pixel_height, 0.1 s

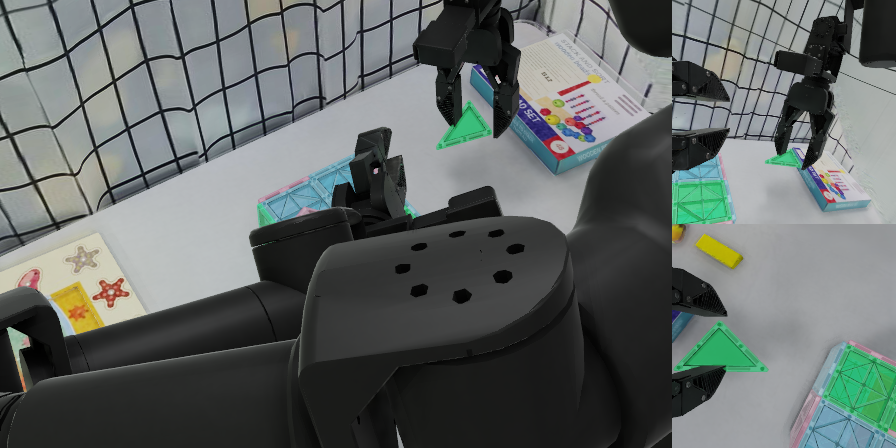R 177 750 790, 13 98 -12, -87 17 47, 53. L 53 646 636, 14 27 95, 38 88 -30, 31. Camera 872, 0 77 64, 100 0 0

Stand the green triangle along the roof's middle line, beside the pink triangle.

R469116151499512496490 L385151226500500500499
